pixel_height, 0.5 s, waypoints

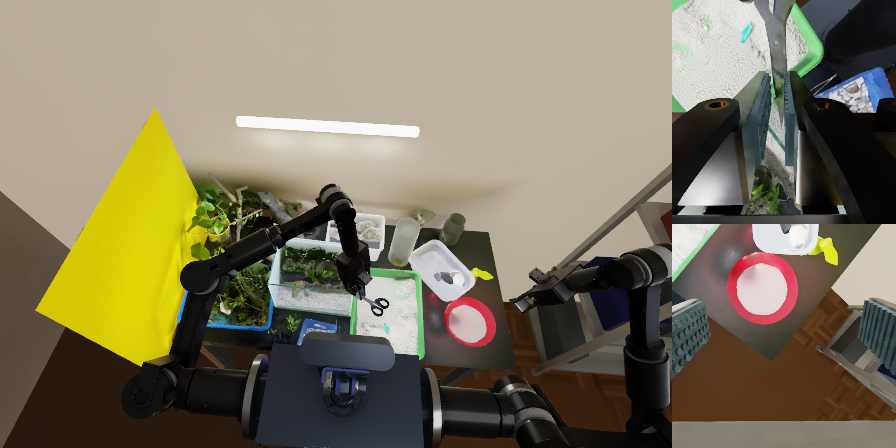R 527 887 394, 2 95 32, 80 -20 57, 84. L 87 1011 442, 17 97 -16, -67 0 -74, 8. Camera 1315, 1 82 57, 100 -1 0

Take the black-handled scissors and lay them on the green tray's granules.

R452277419504481506500 L360294304500500500493
